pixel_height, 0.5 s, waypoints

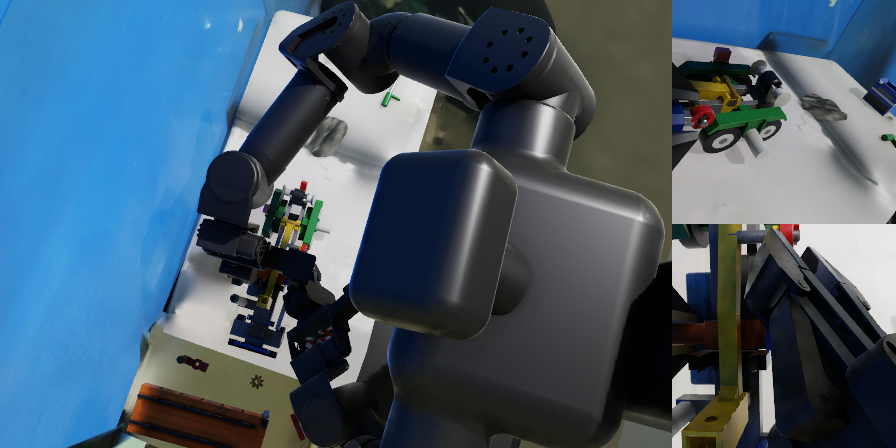R -158 1098 128, 0 99 -10, -28 -10 -95, 16. L -64 1089 142, -20 54 81, 66 69 -30, 24. Camera 1150, 0 98 19, 100 0 0

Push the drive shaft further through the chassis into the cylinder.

R252269055500499499512 L302262064500500500513
